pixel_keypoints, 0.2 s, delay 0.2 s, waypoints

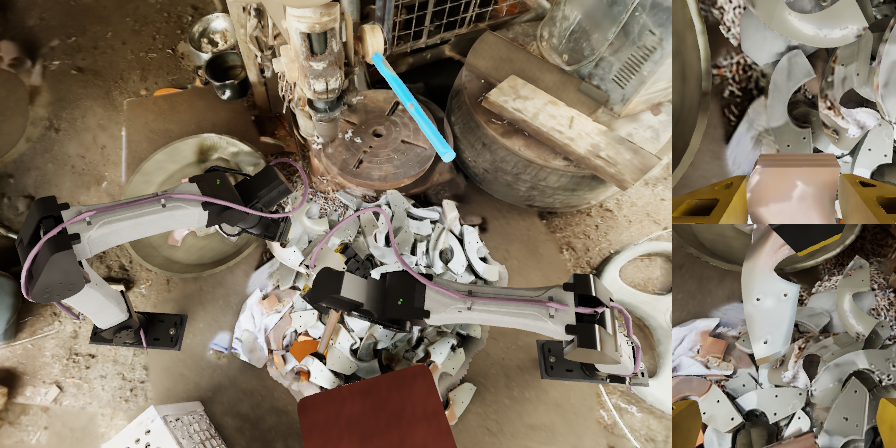R -26 96 756, -49 -19 85, 64 -74 21, 78. L -142 7 854, 20 19 96, 93 27 -24, 39. Camera 1021, -4 -39 -92

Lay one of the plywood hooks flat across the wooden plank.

R515600499468596498499544498 L419487492446506496440502486
